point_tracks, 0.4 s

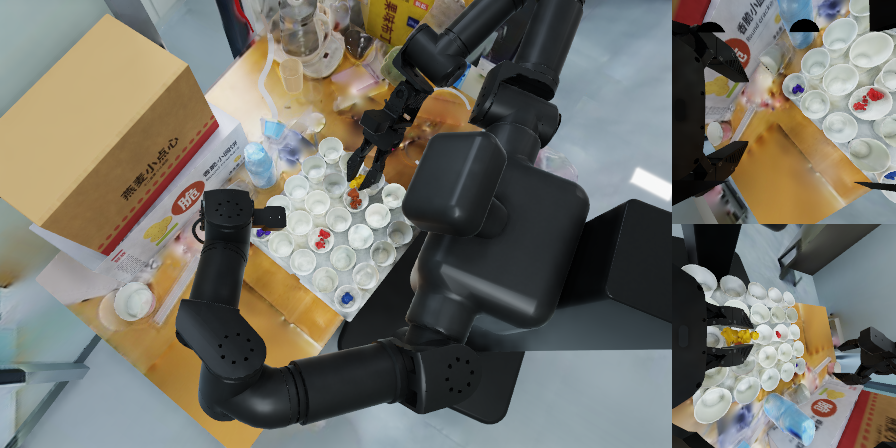R 55 -107 1116, -40 74 55, -71 -63 33, 33. L -266 57 1057, -31 30 90, 11 95 -28, 108. Camera 1184, 0 -28 -96
0: (379.1, 142.0, 1.050)
1: (365.3, 187.9, 1.108)
2: (350.3, 175.6, 1.125)
10: (229.7, 233.8, 0.949)
11: (226.0, 274.2, 1.039)
12: (224.1, 222.5, 1.075)

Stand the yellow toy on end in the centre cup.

0: (366.6, 158.2, 1.061)
1: (349.0, 202.7, 1.103)
2: (342.4, 198.6, 1.108)
10: (229.8, 233.7, 0.949)
11: (226.0, 274.1, 1.039)
12: (224.1, 222.4, 1.075)
